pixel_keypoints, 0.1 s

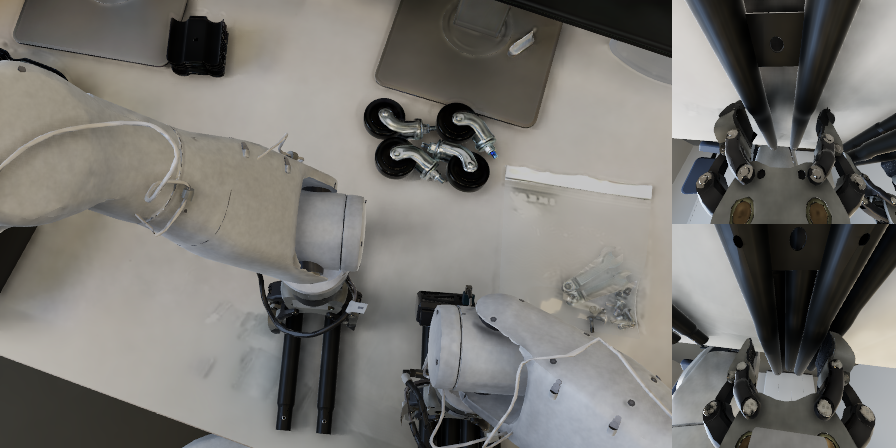R 134 234 829, -2 47 88, 100 6 -1, 87. L -26 124 890, -1 47 88, 100 8 -3, 88. Camera 898, 0 -30 -96

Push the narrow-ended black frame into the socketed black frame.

R626749506567783505650790505 L479585503519643503441634502
